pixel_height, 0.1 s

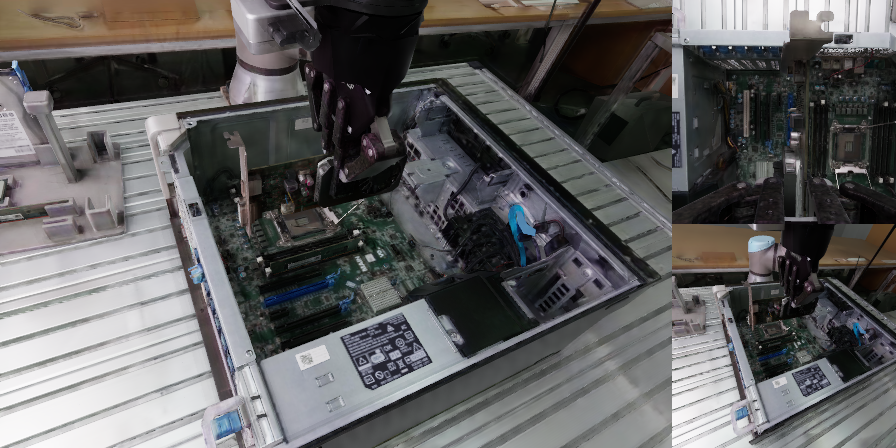R 38 257 285, 1 100 0, -44 1 90, 16. Camera 490, 10 75 66, 99 -14 0

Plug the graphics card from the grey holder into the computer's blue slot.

R330212184500500500484
